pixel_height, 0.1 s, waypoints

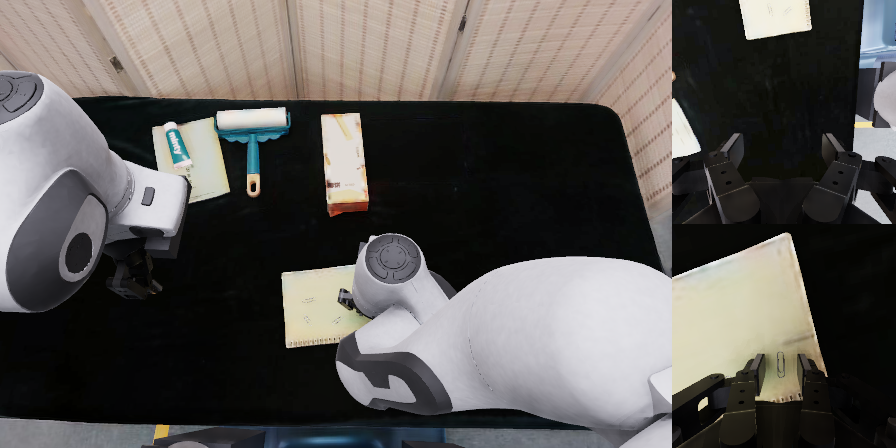R 64 837 163, -1 100 0, 98 1 -20, 30. L -252 578 185, -1 100 -6, -5 -6 -100, 70. Camera 867, -1 92 38, 100 1 0

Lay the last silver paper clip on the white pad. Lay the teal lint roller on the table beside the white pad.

R409311056500498498501 L176231264500476501485
